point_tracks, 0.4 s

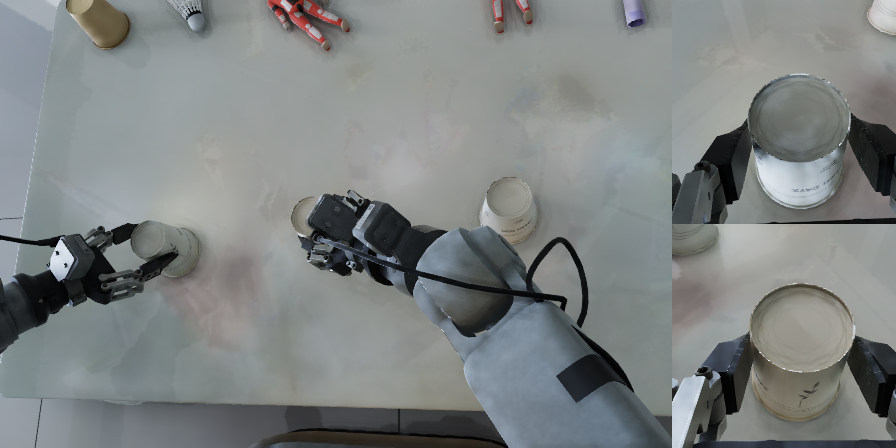R -27 -4 858, -48 -19 86, 52 -85 10, 57. L -245 24 910, 72 -38 59, 65 67 -36, 57. Camera 851, -25 -26 -93
0: (362.0, 240.5, 0.755)
1: (299.8, 245.8, 0.854)
2: (330.4, 196.1, 0.862)
10: (77.4, 278.3, 0.839)
11: (174.9, 260.8, 0.896)
12: (144.3, 223.0, 0.924)

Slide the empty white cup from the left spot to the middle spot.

0: (365.8, 242.1, 0.743)
1: (298.7, 253.5, 0.841)
2: (336.8, 191.1, 0.851)
10: (77.5, 278.2, 0.839)
11: (176.5, 262.4, 0.895)
12: (143.1, 221.2, 0.925)
